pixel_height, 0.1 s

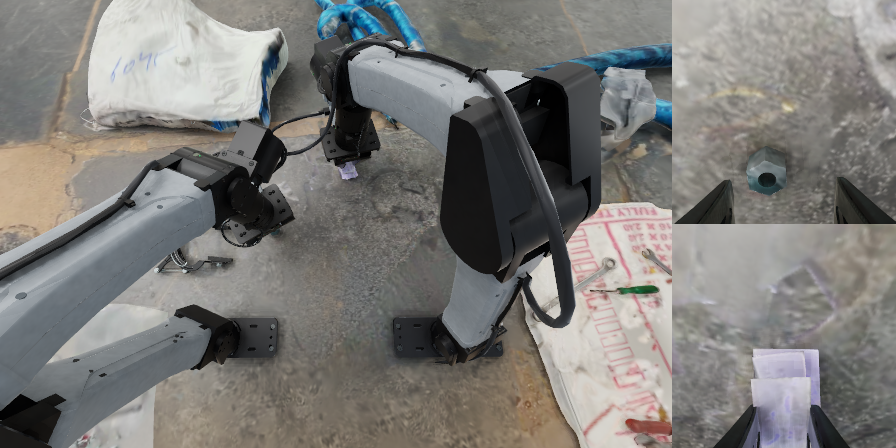R 21 501 298, -3 100 4, 97 2 25, 25. L -130 502 158, 5 99 12, 86 -10 50, 49. Camera 546, 0 95 30, 100 0 0

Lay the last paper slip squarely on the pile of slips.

R347162041498494495475 L273224039499501501501
